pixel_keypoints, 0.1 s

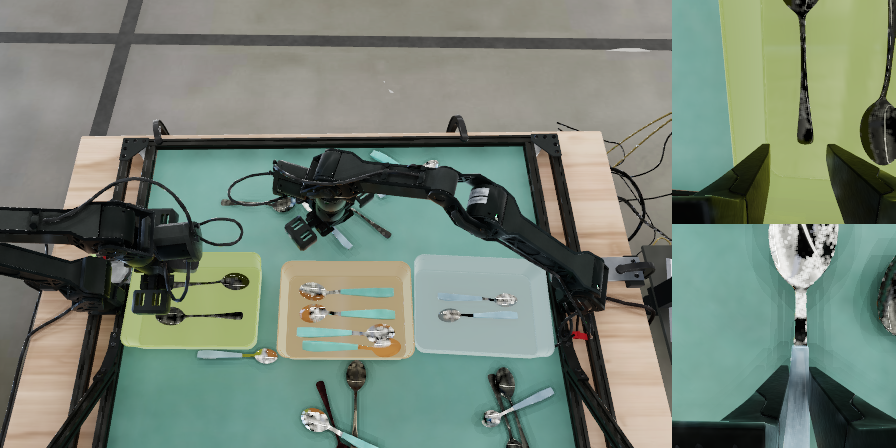R -13 2 1082, -3 34 94, 78 -58 24, 10. L -315 86 974, 4 30 95, 0 95 -30, 30. Camera 1016, -2 -42 -91

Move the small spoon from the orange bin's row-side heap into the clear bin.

R497464486491501489498493487 L310545500333589499336547501
